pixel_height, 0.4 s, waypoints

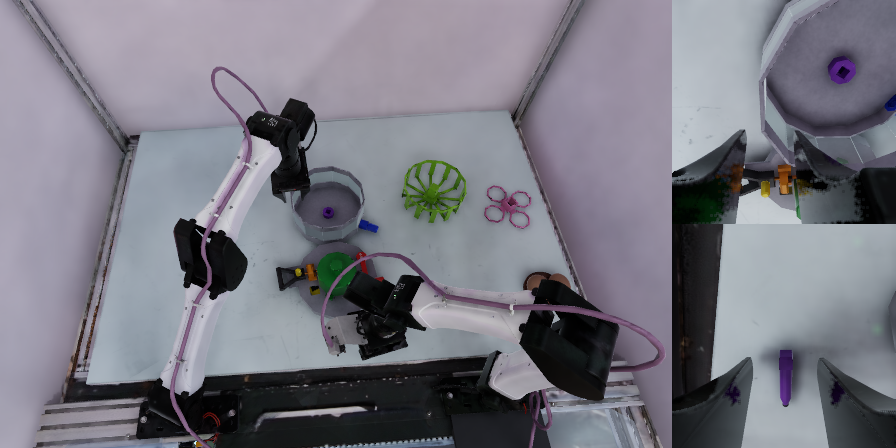R 88 900 228, -24 97 -8, -32 -1 95, 44. L -113 799 531, -4 96 27, 99 0 13, 32. Camera 923, -1 87 49, 100 1 0

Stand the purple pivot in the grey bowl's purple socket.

R382336018500500500499 L292195121499500500501
